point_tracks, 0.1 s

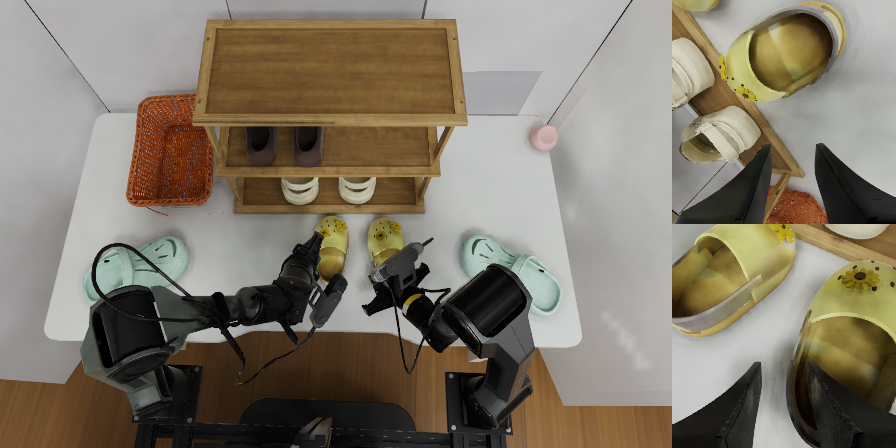R 96 114 1013, -43 -29 85, 82 -53 24, 31. L -72 72 951, -2 -24 97, -51 84 20, 33. Camera 1021, -1 -37 -93
0: (409.9, 298.4, 0.911)
1: (369.8, 281.9, 1.007)
2: (388.1, 269.1, 1.020)
10: (298.2, 279.3, 0.835)
11: (295.4, 269.1, 0.957)
12: (308.0, 248.2, 0.946)

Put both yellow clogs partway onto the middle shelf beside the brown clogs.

0: (410.0, 298.5, 0.911)
1: (369.6, 282.0, 1.007)
2: (388.3, 268.9, 1.020)
10: (299.7, 283.6, 0.839)
11: (293.3, 269.3, 0.959)
12: (310.5, 251.4, 0.949)
